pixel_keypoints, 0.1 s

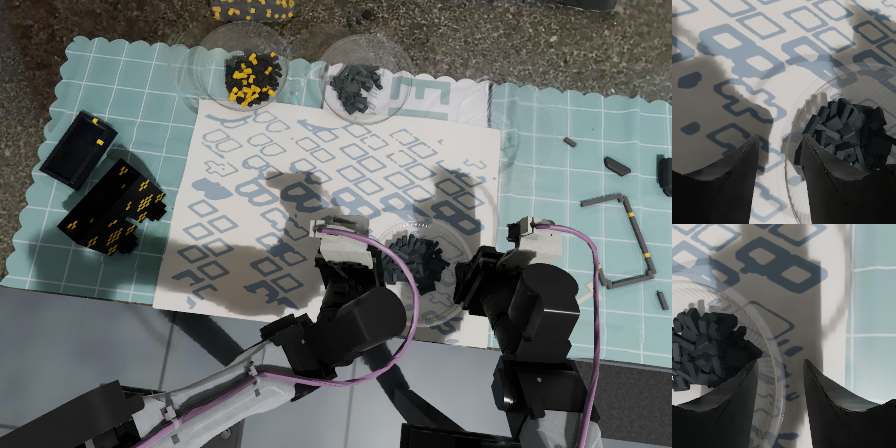R 205 67 715, -5 -59 81, 97 16 18, 34. L 46 46 719, 24 -70 67, 96 5 -29, 33. Camera 771, 0 -23 -97

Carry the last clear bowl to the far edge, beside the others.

R659657502618564503649570502 L515642500550546498514541500
